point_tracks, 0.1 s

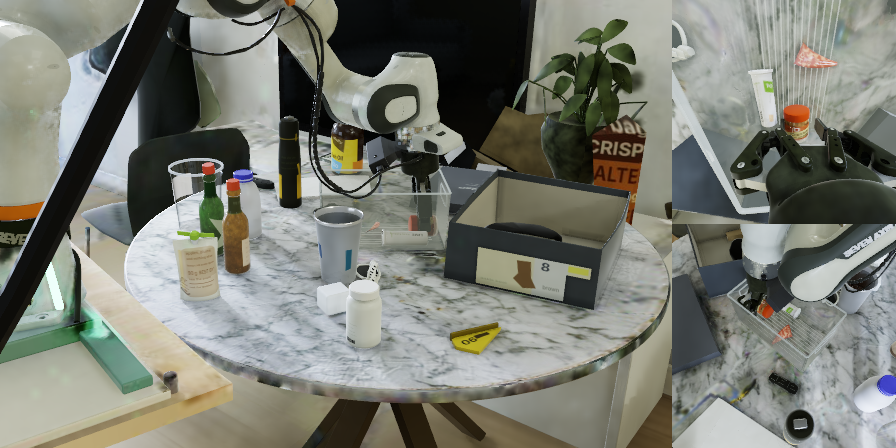R 179 -4 1503, 11 90 42, 2 -43 90, 57. Camera 596, 0 -93 -38
0: (420.0, 167.3, 1.453)
1: (425.3, 230.2, 1.468)
2: (421.9, 214.2, 1.538)

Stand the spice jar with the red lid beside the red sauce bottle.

0: (418.6, 171.5, 1.454)
1: (424.5, 234.0, 1.472)
2: (420.2, 217.4, 1.541)
